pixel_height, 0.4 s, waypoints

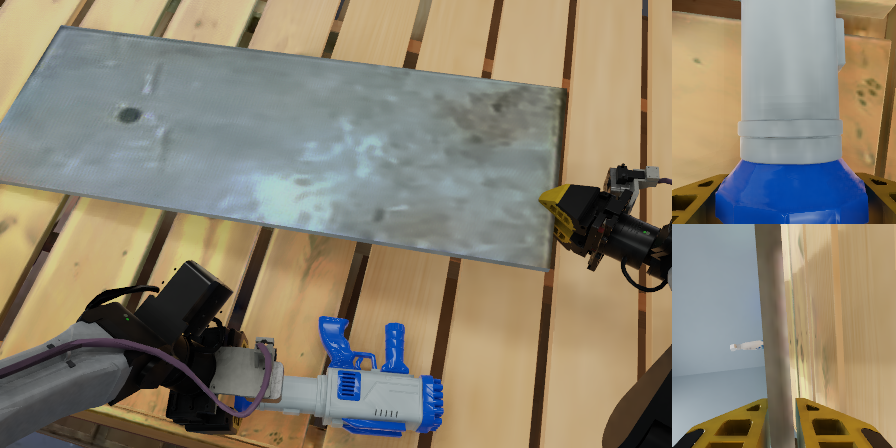R 351 711 438, -78 23 58, 21 97 -11, 12. L -36 829 216, 50 86 0, -6 3 -100, 60. Camera 858, 9 87 48, 99 -10 0

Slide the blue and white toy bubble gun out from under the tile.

R548202154503498504494 L234399029495502498489
